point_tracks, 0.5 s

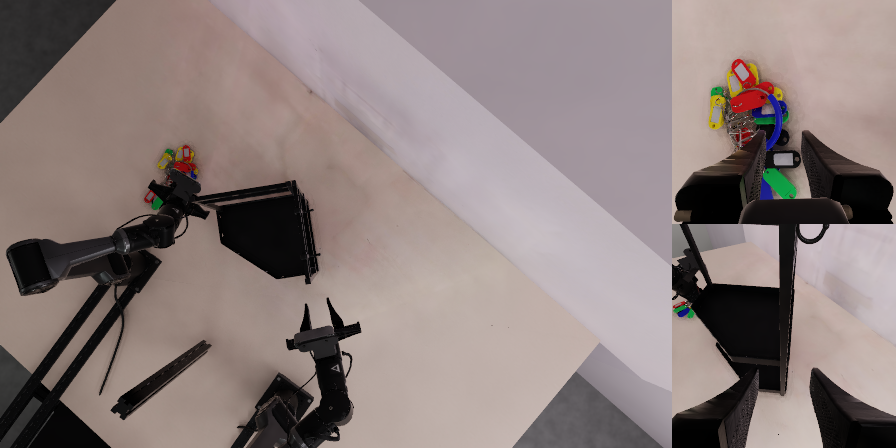R -40 189 983, -20 -77 60, 97 -23 2, 43. L -413 -96 1200, -4 -46 89, 81 50 30, 29. Camera 1264, 0 -6 -100
0: (328.1, 358.0, 0.911)
1: (304.8, 310.5, 0.982)
2: (331.9, 303.9, 0.983)
10: (174.4, 207.8, 1.094)
11: (195.1, 194.0, 1.208)
12: (178.9, 184.7, 1.193)

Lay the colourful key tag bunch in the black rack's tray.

0: (326.9, 358.6, 0.909)
1: (303.5, 310.7, 0.979)
2: (331.0, 304.3, 0.981)
10: (174.0, 207.2, 1.095)
11: (193.3, 192.8, 1.209)
12: (177.4, 183.7, 1.193)
